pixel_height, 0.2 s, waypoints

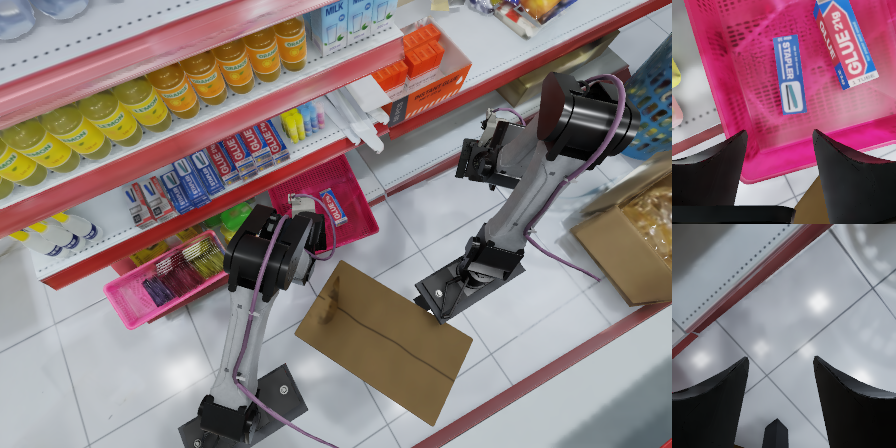R 373 830 462, 11 78 62, 98 0 -17, 61. L -87 926 308, -6 70 71, 100 1 8, 62. Camera 1154, 0 94 34, 100 0 0

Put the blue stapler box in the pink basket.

R471171324500500500501 L300240268503506500499
